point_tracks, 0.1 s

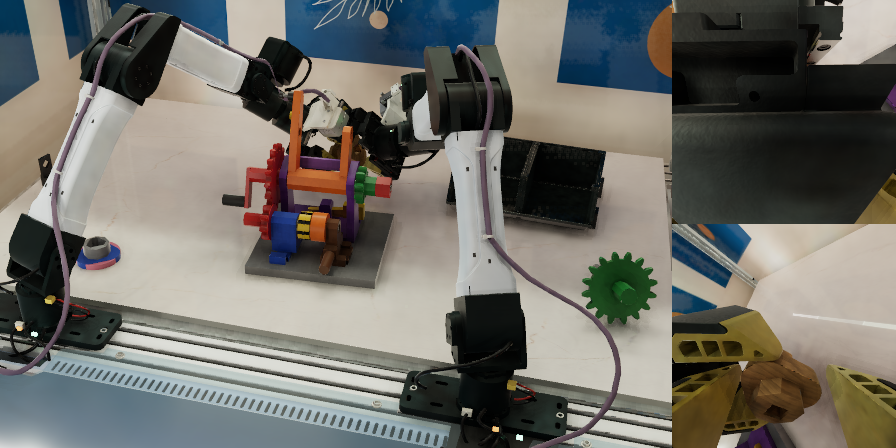R 25 -131 1512, -66 5 75, 68 47 57, 84. L 17 -130 1501, 82 46 34, -34 87 -36, 68. Camera 756, 0 -85 -52
0: (399.9, 140.6, 1.423)
1: (330.0, 133.2, 1.483)
2: (370.1, 164.1, 1.542)
10: (287.1, 113.8, 1.461)
11: (337.1, 170.2, 1.486)
12: (354.1, 127.2, 1.517)

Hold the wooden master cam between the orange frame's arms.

0: (399.9, 140.6, 1.423)
1: (329.7, 133.0, 1.482)
2: (370.2, 164.2, 1.542)
10: (287.1, 113.1, 1.461)
11: (341.2, 158.7, 1.495)
12: (350.0, 135.7, 1.511)
